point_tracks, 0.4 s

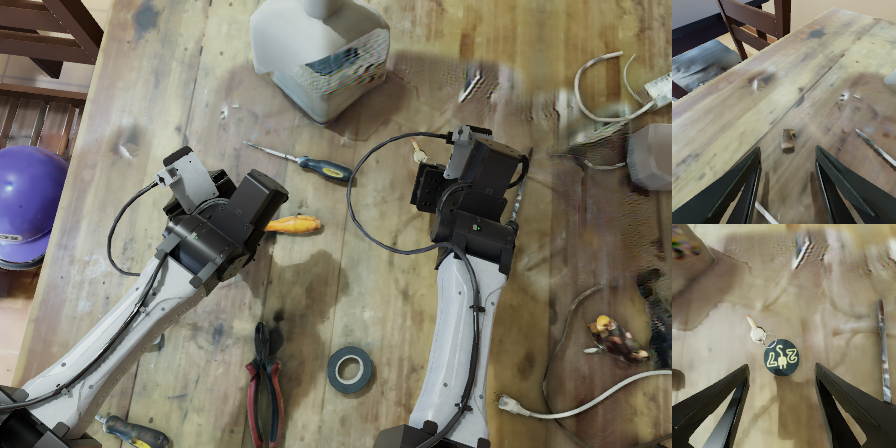R 179 -76 727, 6 -40 91, 99 17 0, 68. L -223 -57 705, -50 -49 72, 80 -58 16, 56. Camera 744, 4 -21 -98
0: (459.7, 204.2, 0.617)
1: (419.3, 173.3, 0.726)
2: (472.2, 182.2, 0.727)
10: (218.6, 224.9, 0.619)
11: (215.5, 174.5, 0.711)
12: (174.5, 201.8, 0.699)

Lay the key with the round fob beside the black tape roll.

0: (453.7, 203.0, 0.652)
1: (415.4, 174.3, 0.762)
2: (466.1, 182.8, 0.763)
10: (218.5, 225.0, 0.619)
11: (215.3, 174.6, 0.711)
12: (174.7, 201.7, 0.699)
